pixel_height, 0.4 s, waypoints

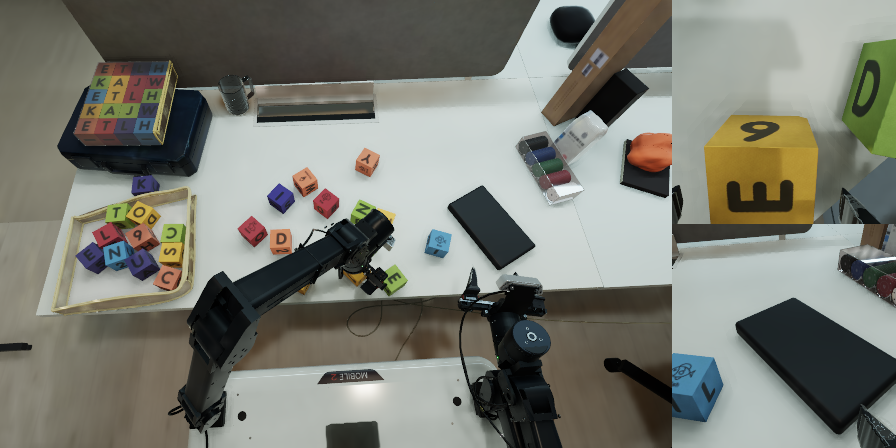R 343 762 219, 9 26 96, 99 5 -11, 88. L 47 829 257, 11 99 11, 71 0 -71, 76. Camera 886, 0 91 41, 100 0 0

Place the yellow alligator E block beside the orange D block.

R495276124 L357269034501500499499
